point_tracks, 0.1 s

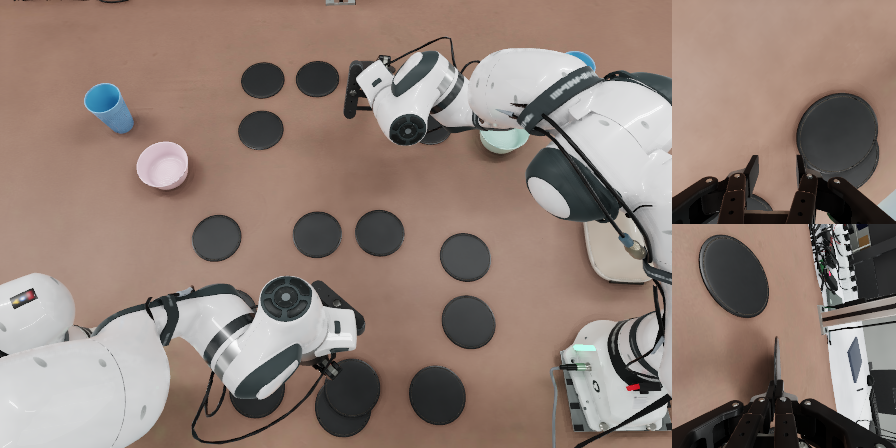R 97 -374 1178, -11 -58 81, 12 -82 -56, 5. L -40 271 946, 9 48 87, 73 57 -39, 42. Camera 1032, -2 -36 -93
0: (384.5, 89.8, 1.081)
1: (374.4, 77.9, 1.185)
2: (376.0, 68.0, 1.171)
10: (307.7, 344.5, 0.842)
11: (327.3, 371.1, 0.934)
12: (305.1, 350.0, 0.958)

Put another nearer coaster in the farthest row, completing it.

0: (383.9, 91.6, 1.088)
1: (373.3, 83.0, 1.197)
2: (376.1, 66.3, 1.173)
10: (333.5, 346.3, 0.848)
11: (351.3, 374.9, 0.937)
12: (332.4, 350.5, 0.965)
